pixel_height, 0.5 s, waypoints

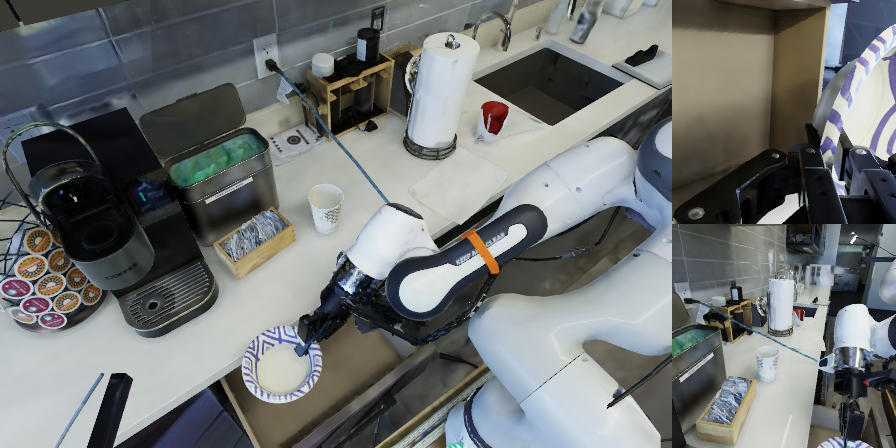R -65 770 309, -55 70 -45, -56 -71 -43, 14. Camera 1021, 0 77 63, 100 0 0

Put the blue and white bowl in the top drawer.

R310384094512502489499
